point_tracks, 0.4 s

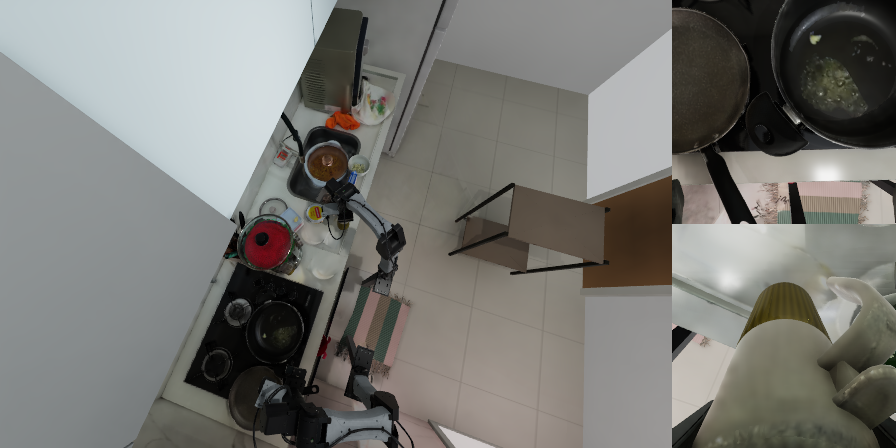R 37 -42 1110, 0 30 96, -15 -95 29, 61. L -174 530 785, -45 11 89, 33 -90 27, 98. Camera 1222, 0 -30 -95
0: (344.7, 205.6, 0.996)
1: (345.2, 223.1, 1.098)
2: (342.5, 207.1, 1.122)
10: (294.1, 403.8, 0.679)
11: (290.4, 364.3, 0.801)
12: (276.6, 403.1, 0.769)

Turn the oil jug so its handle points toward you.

0: (343.1, 208.2, 0.992)
1: (339.7, 223.8, 1.097)
2: (344.6, 211.5, 1.115)
10: (294.2, 403.8, 0.678)
11: (290.5, 364.3, 0.801)
12: (276.6, 403.1, 0.769)
